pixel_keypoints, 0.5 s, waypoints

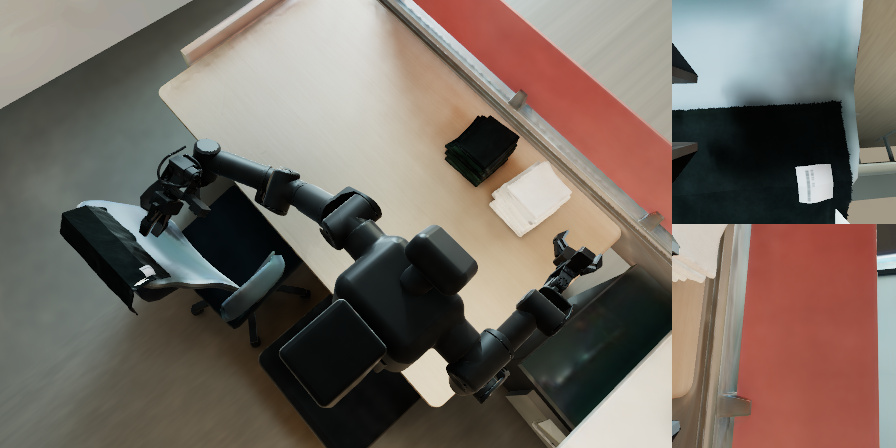R 748 51 1650, 62 -62 48, 77 61 -20, 107. L -543 22 1602, -53 84 14, -34 -5 -94, 44. Camera 1805, 0 -32 -95

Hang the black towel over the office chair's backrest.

L345440498316489494332492500
